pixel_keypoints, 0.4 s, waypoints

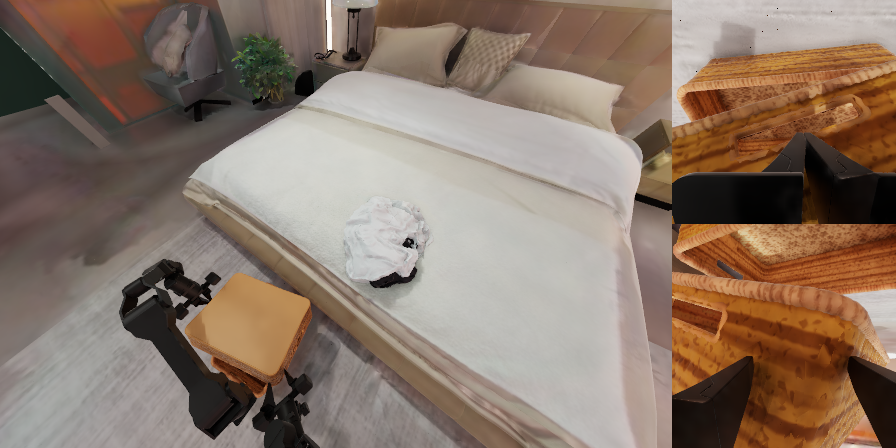R -199 535 670, -50 -33 80, -80 53 -28, 58. L -523 328 818, 32 69 65, 52 -70 48, 0. Camera 1154, -1 -57 -82

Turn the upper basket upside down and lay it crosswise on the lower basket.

R450792496448722494432743499 L356598512381615509377621509
